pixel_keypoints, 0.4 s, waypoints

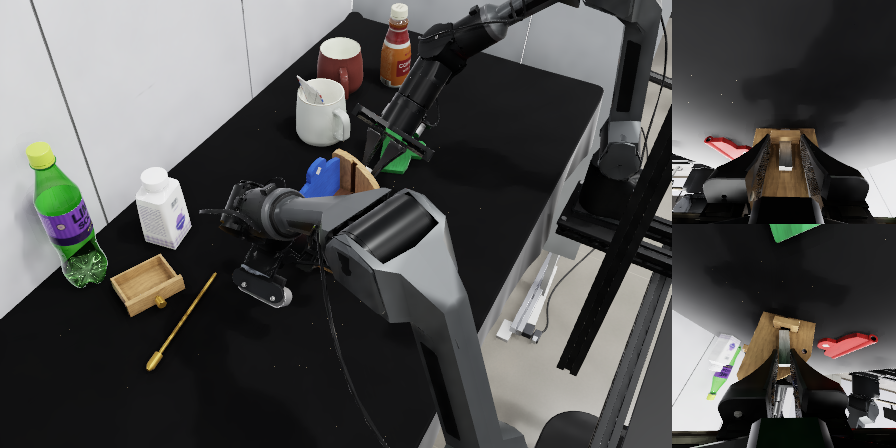R 54 -87 1080, -53 83 17, 82 55 -17, 13. L -49 46 1007, 25 27 93, -86 -38 34, 36. Camera 787, 0 -70 -72

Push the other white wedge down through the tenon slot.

R574332503530421501540432503 L442517502463545495474553507
